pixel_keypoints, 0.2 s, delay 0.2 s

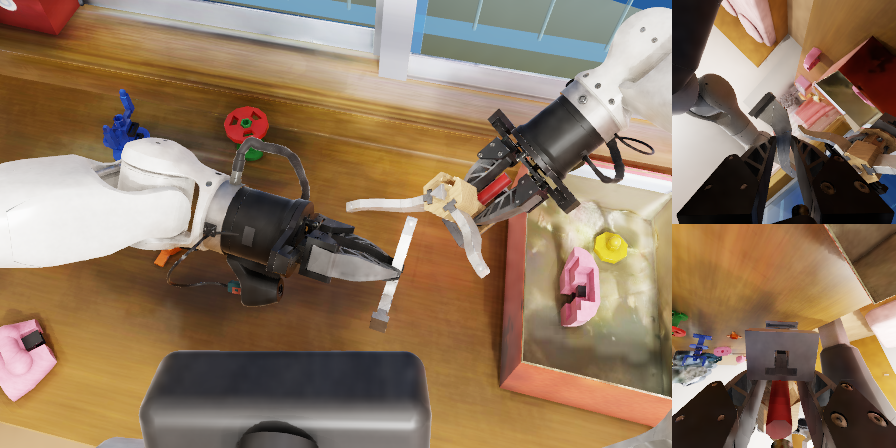R 157 -22 735, -71 62 33, 43 76 -49, 30. L 50 40 601, 95 29 -14, 22 -25 94, 17. Camera 854, -1 -49 -87

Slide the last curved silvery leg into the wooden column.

R706390488620488473630508494 L435499499553542477549554504
